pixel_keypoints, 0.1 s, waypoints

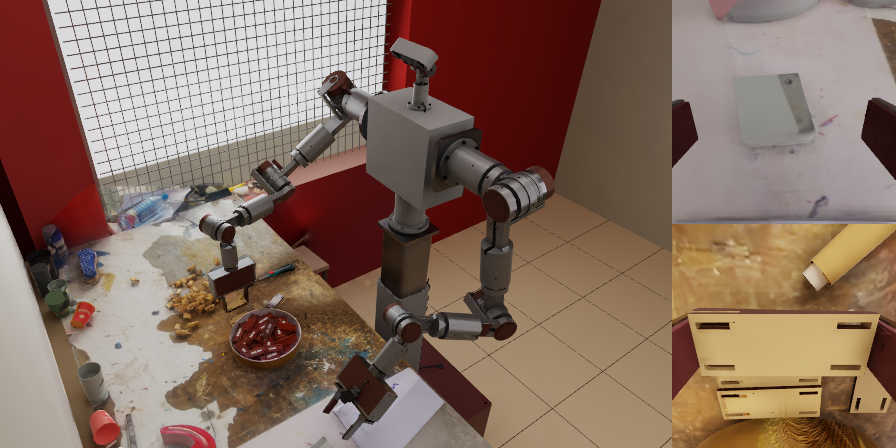R -347 275 1860, -1 83 56, 81 -33 49, 74. L 5 503 1365, -61 79 6, -53 -46 71, 84. Base. Camera 1316, 0 -83 -56

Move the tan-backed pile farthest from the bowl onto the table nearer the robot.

R398568491391616493413602490 L531740500491773500513817500 B500500501
